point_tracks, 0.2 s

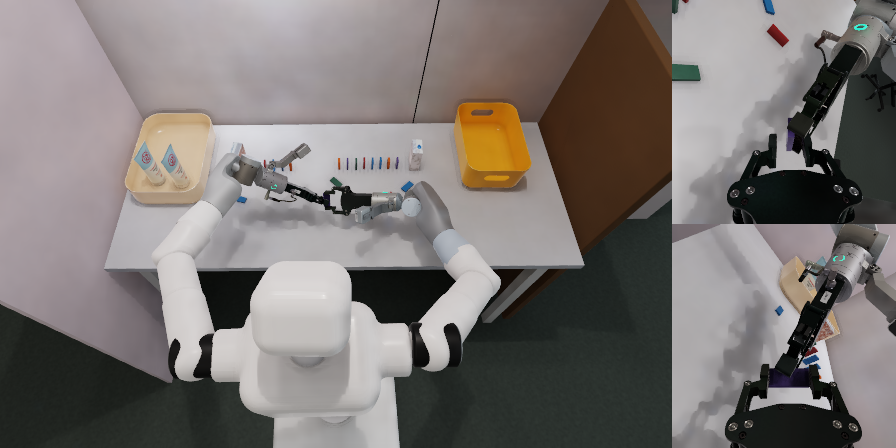R -18 -74 1296, -97 -4 24, -5 -93 -37, 43. L -42 -75 1302, 84 30 45, 35 32 -88, 27. Camera 1184, -1 -50 -87
0: (368.1, 201.5, 1.267)
1: (330.8, 209.8, 1.307)
2: (329.6, 190.8, 1.284)
10: (288.4, 187.0, 1.248)
11: (325.0, 202.1, 1.281)
12: (320.2, 198.0, 1.322)

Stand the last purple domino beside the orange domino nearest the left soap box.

0: (367.7, 202.3, 1.268)
1: (330.0, 204.5, 1.301)
2: (329.6, 198.5, 1.293)
10: (288.6, 186.8, 1.248)
11: (325.0, 201.8, 1.283)
12: (320.7, 198.1, 1.320)
